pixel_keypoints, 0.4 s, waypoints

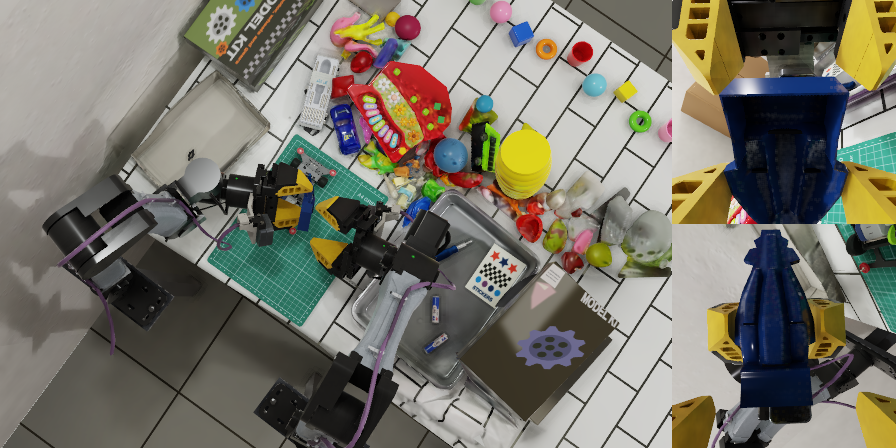R -26 3 1261, -85 -44 29, -13 71 69, 76. L -56 -39 1290, 99 15 5, -14 70 70, 55. Camera 1422, 1 -10 -100

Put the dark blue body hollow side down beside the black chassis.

R537542501479466501474521499 L400451500467477489470456511
